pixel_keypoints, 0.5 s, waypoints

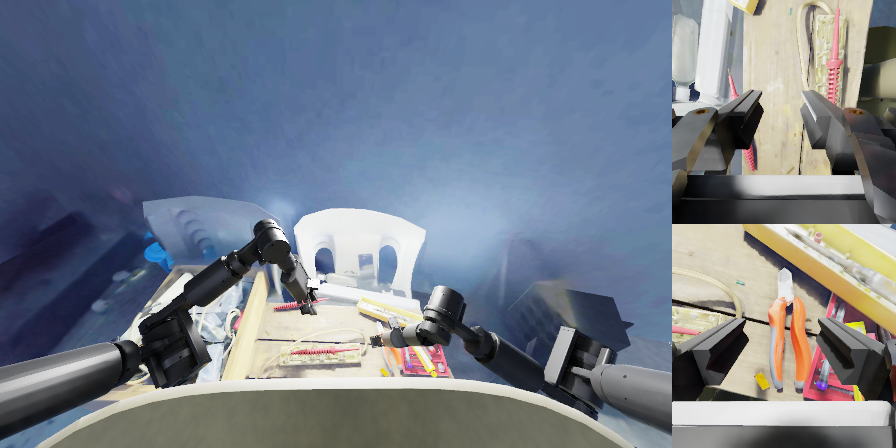R 172 382 715, -7 49 87, 98 -13 15, 63. L -76 270 714, 26 74 62, 2 63 -77, 36. Base. Camera 818, 0 -78 -63

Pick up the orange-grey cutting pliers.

R563666516537673513564663516 L465590500477634495478607505 B500500500
